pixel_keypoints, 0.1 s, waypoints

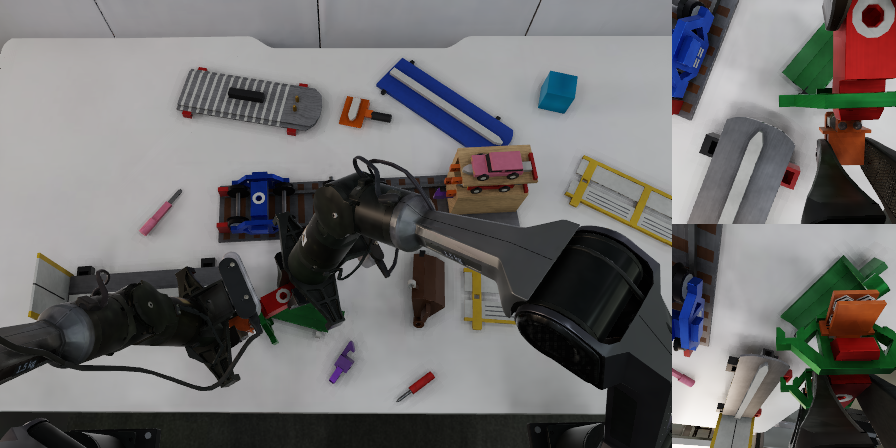R -61 94 756, -36 52 78, 45 82 -34, 26. L -144 146 771, 33 21 92, 45 82 -35, 26. Camera 845, -1 -38 -92

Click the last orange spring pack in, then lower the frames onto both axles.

R485538502454592495460610507 L357640501407657507402638495
